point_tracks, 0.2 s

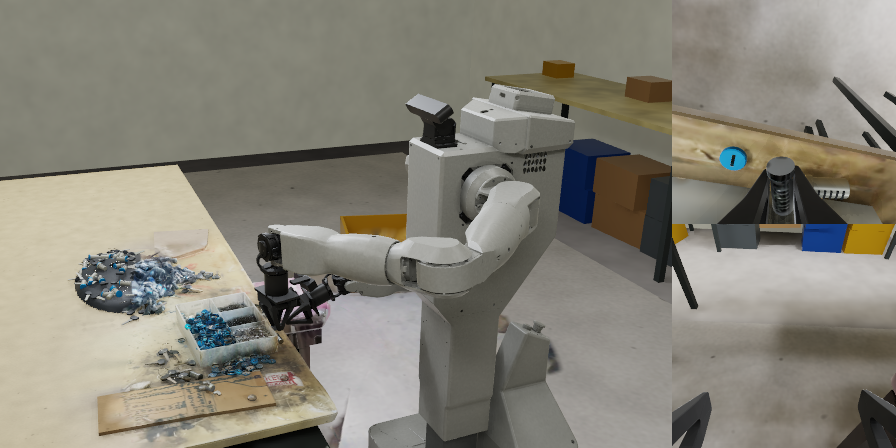R -155 270 2238, -87 45 -20, -38 -34 86, 89. L -141 246 1808, 1 94 34, 58 28 -77, 15. Base. Camera 877, 0 -94 -34
0: (319.4, 295.0, 2.263)
1: (290.4, 321.9, 2.191)
2: (278.9, 305.9, 2.285)
10: (276.2, 280.0, 1.766)
11: (281.7, 327.9, 1.794)
12: (274.2, 322.5, 1.821)
base: (0.000, 0.000, 0.000)

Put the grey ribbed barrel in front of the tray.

0: (319.4, 294.9, 2.262)
1: (290.4, 321.9, 2.191)
2: (278.9, 305.9, 2.285)
10: (276.1, 281.8, 1.768)
11: (279.9, 328.4, 1.801)
12: (275.6, 325.3, 1.817)
